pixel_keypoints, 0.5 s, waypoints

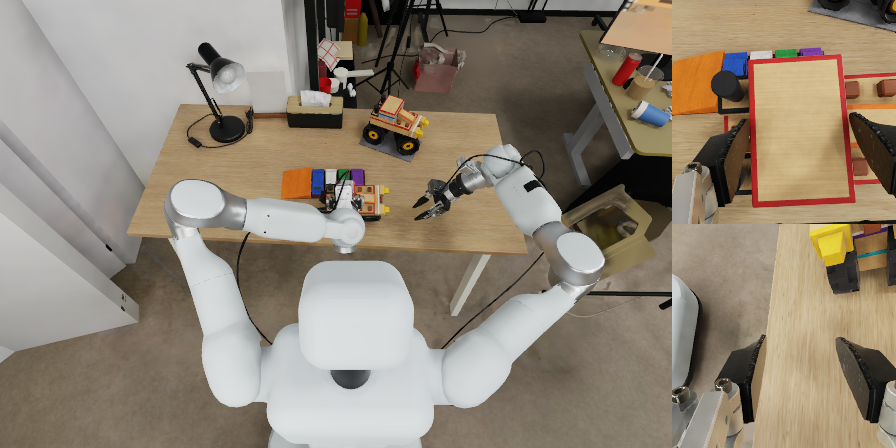R 257 -37 1254, -64 44 63, -3 -83 55, 47. L 29 -88 1232, 2 -30 95, 100 -1 -2, 63. Camera 1177, -1 -55 -84

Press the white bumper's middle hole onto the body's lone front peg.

R610456500581498498578468502 L508457528519442525497442524
